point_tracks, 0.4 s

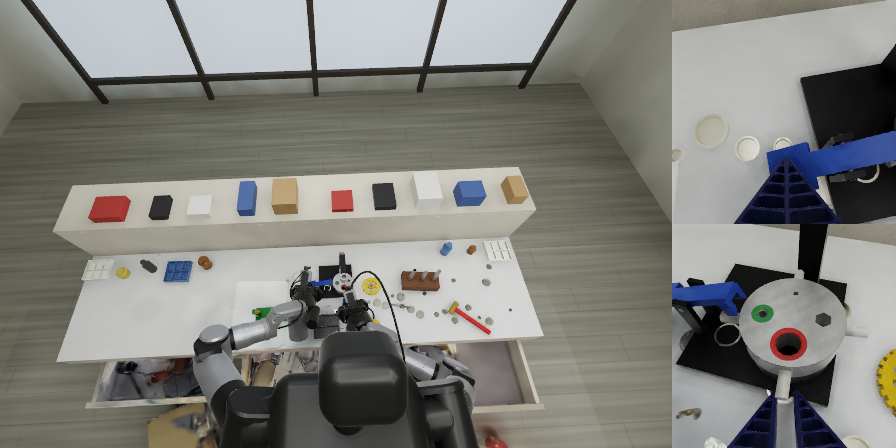R 44 299 1295, -27 -35 90, 94 -30 16, 14. L -105 249 1315, 9 -28 96, 99 10 -6, 0. Camera 1317, 0 -49 -87
0: (356.4, 315.4, 1.187)
1: (342.8, 298.8, 1.292)
2: (350.6, 296.0, 1.298)
10: (305.4, 298.8, 1.200)
11: (312.9, 284.4, 1.314)
12: (308.2, 283.9, 1.316)

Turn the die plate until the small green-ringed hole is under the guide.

0: (368.4, 305.9, 1.194)
1: (349.4, 295.5, 1.293)
2: (355.9, 290.6, 1.303)
10: (305.4, 299.8, 1.202)
11: (312.9, 285.6, 1.317)
12: (308.1, 285.1, 1.318)
